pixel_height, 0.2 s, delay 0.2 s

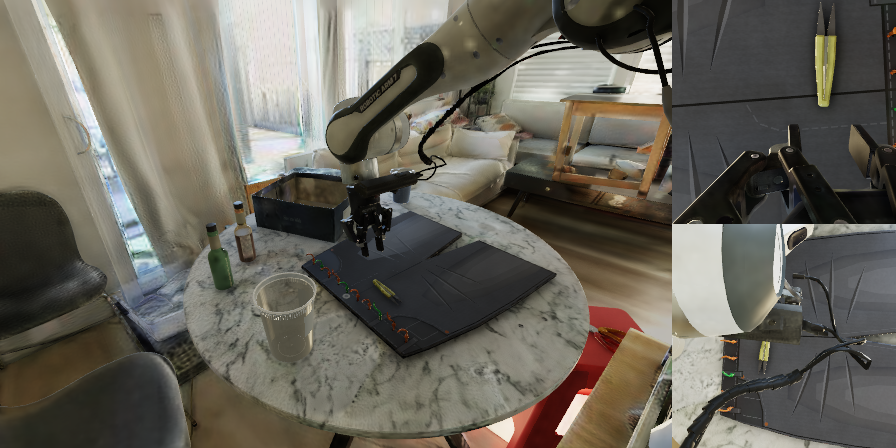R 76 418 682, 15 96 -24, -86 1 -51, 42. Camera 515, -1 45 89, 100 3 0

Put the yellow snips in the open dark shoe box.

R366249095498502500501
